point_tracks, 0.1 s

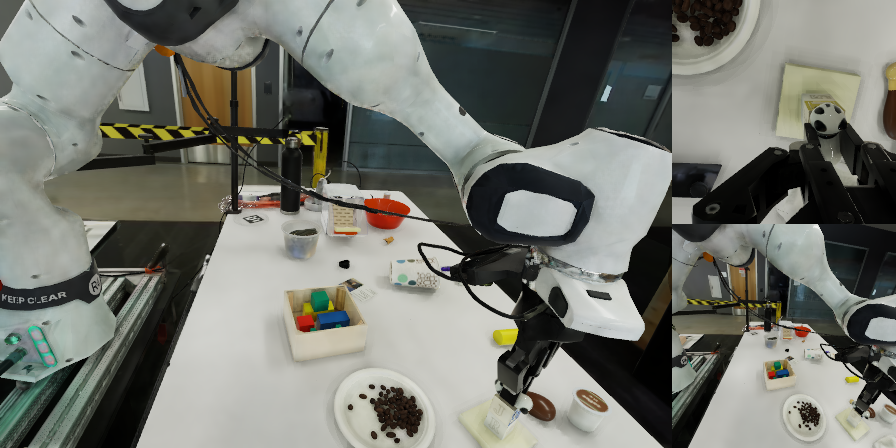R 248 230 453, -10 91 41, 82 -16 56, 23. Camera 463, 9 -91 -40
0: (546.0, 321.5, 0.404)
1: (506.6, 396.7, 0.441)
2: (522.5, 383.1, 0.464)

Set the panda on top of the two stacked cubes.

0: (546.5, 328.0, 0.407)
1: (512.5, 398.4, 0.450)
2: (519.9, 392.0, 0.461)
